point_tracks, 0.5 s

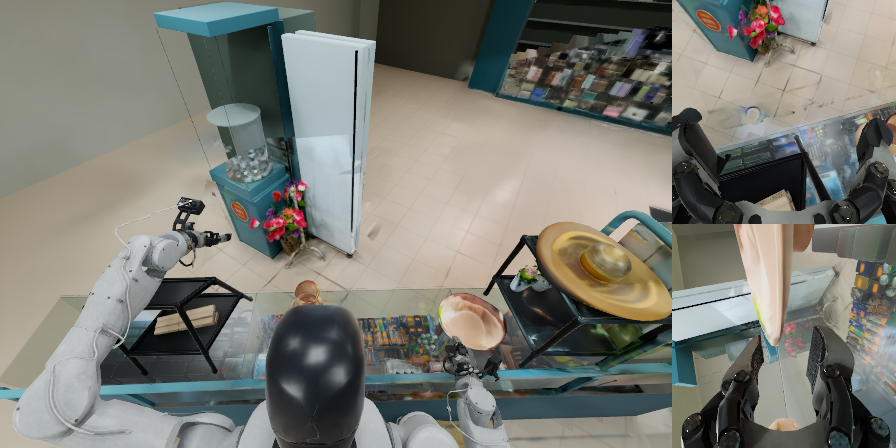R 442 445 1030, 13 -40 91, -6 91 41, 41. L -411 30 916, 17 -17 97, 98 16 -14, 120. Camera 1105, 0 -70 -71
0: (463.1, 370.7, 0.921)
1: (455.8, 336.4, 1.018)
2: (451.9, 348.4, 1.043)
10: (187.7, 241.3, 0.799)
11: (232.1, 236.4, 0.906)
12: (193.7, 229.5, 0.926)

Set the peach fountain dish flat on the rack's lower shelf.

0: (474.1, 383.8, 0.880)
1: (471.1, 348.0, 0.974)
2: (465.9, 359.6, 0.999)
